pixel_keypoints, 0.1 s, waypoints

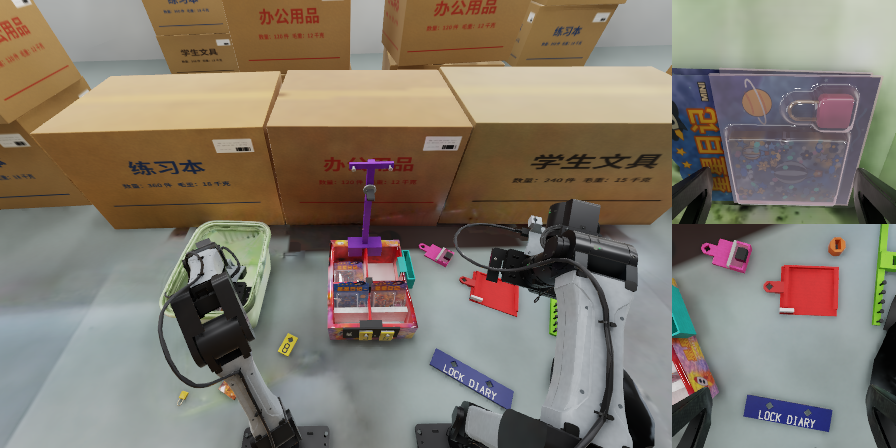R 385 115 602, 19 29 94, 93 25 -26, 98. L -306 248 843, 1 69 72, 100 2 -2, 86. Camera 822, -2 -68 -73

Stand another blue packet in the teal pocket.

R707568499648567500711593498 L389593510416624510384623511
